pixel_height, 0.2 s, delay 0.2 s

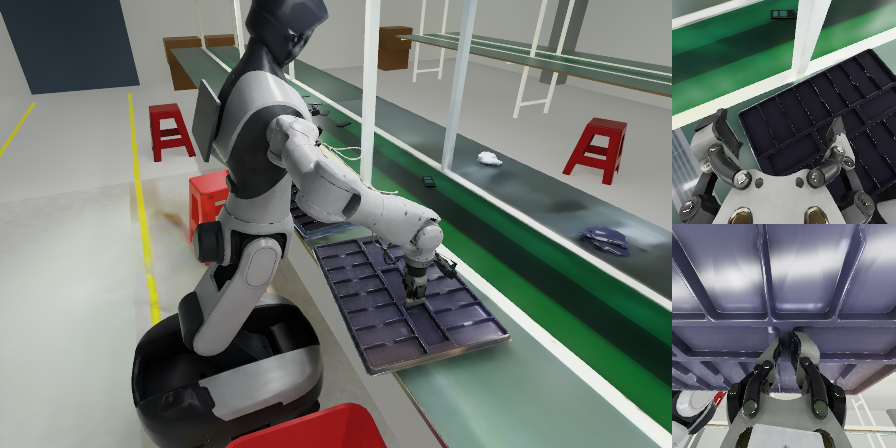R 217 797 887, -1 100 2, 29 2 -96, 14. L -68 646 1810, 82 57 2, 2 0 -100, 121. Camera 856, 0 52 86, 100 0 0

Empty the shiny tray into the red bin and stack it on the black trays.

R398271071509500503486
